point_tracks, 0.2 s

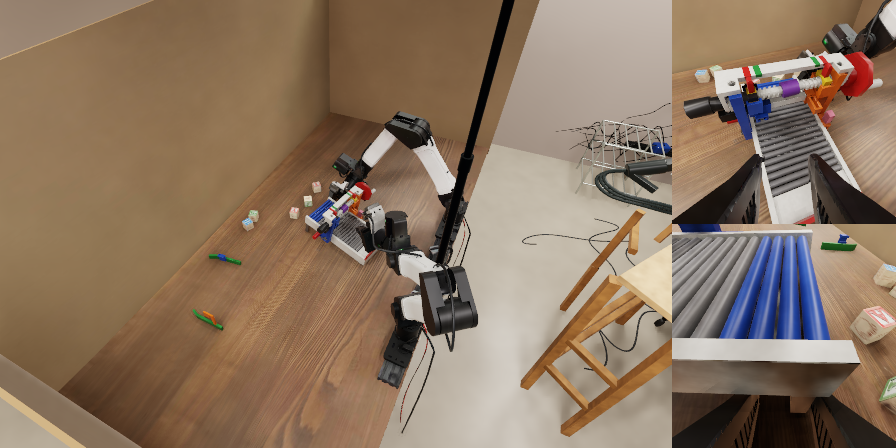R -20 -49 1474, -59 80 -15, -79 -53 30, 35. L 87 11 1219, -48 -32 82, 85 -40 34, 32. Camera 1046, 0 -70 -72
0: (349.2, 186.3, 1.492)
1: (336.5, 214.8, 1.466)
2: (325.0, 207.2, 1.483)
10: (386.1, 241.0, 1.121)
11: (370.6, 224.1, 1.228)
12: (356.8, 230.9, 1.210)

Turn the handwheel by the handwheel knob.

0: (349.0, 184.0, 1.494)
1: (335.3, 212.2, 1.471)
2: (324.1, 204.1, 1.488)
10: (386.1, 241.0, 1.121)
11: (370.6, 224.1, 1.228)
12: (356.6, 230.9, 1.210)
